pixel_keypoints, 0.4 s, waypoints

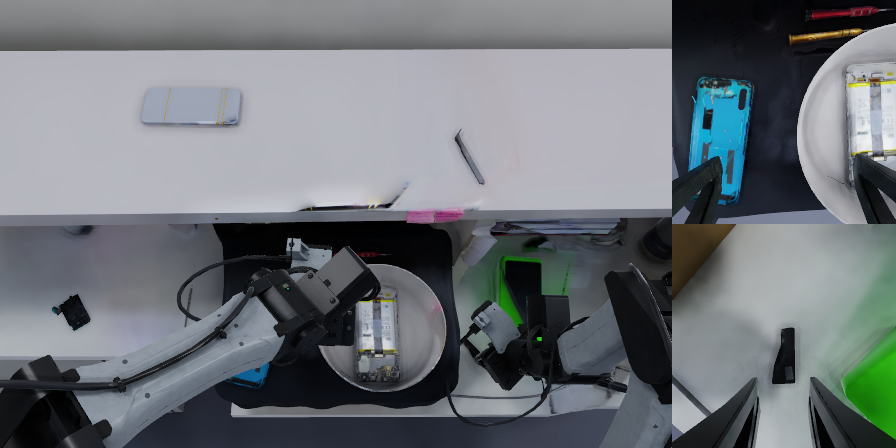R 278 239 979, -30 17 94, 75 -56 35, 36. L -43 135 784, -1 13 99, 100 6 0, 90. Camera 856, 3 -49 -87

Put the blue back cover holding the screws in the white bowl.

R692699500639709499661677501 L392670519448678509375653521
